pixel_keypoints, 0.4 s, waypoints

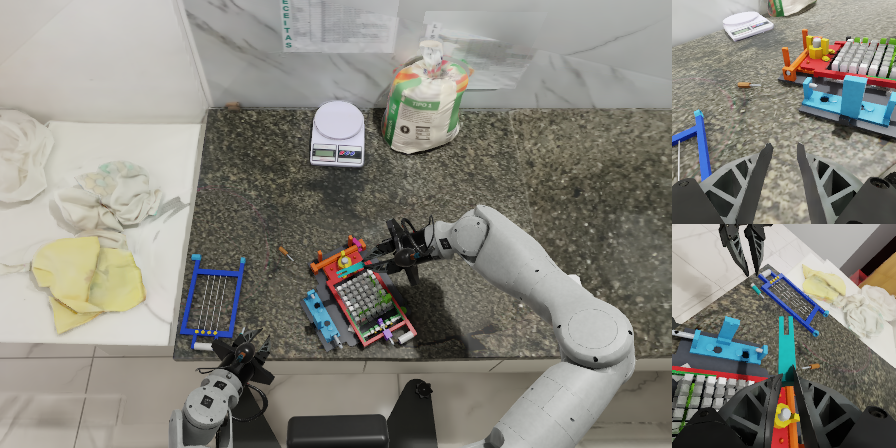R 63 89 1133, -82 29 48, -37 -92 -8, 13. L -165 248 1159, 33 -43 84, 85 52 -7, 25. Camera 1236, 2 -47 -88

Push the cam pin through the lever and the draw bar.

R576538500530566500527553501 L373756526402702527387697528
